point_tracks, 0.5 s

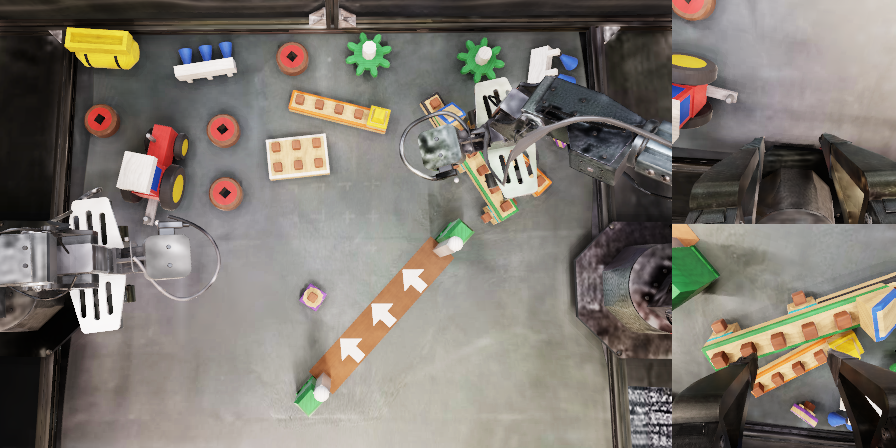R 214 -97 783, 0 12 99, -21 -97 12, 53. L -276 57 721, 1 13 99, 13 98 -13, 45. Camera 861, -1 -12 -99
0: (513.0, 131.7, 0.663)
1: (492.7, 180.5, 0.778)
2: (480.2, 131.4, 0.787)
10: (83.1, 261.9, 0.602)
11: (127.8, 291.9, 0.716)
12: (123.7, 242.8, 0.725)

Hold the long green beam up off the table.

0: (518.3, 138.1, 0.657)
1: (486.9, 186.6, 0.772)
2: (493.4, 136.9, 0.781)
10: (83.1, 261.9, 0.602)
11: (127.9, 292.2, 0.716)
12: (123.8, 242.5, 0.725)
